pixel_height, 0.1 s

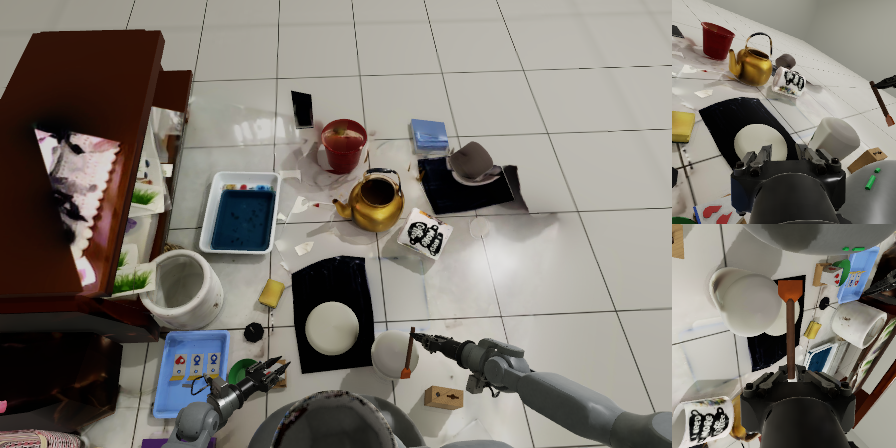R 225 1194 289, -58 68 45, -80 -59 -14, 12. L -161 1290 231, 65 48 59, 76 -40 -50, 37. Camera 1542, 0 88 48, 100 0 0

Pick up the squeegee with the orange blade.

R402329347508493505488 L291353265502504497499
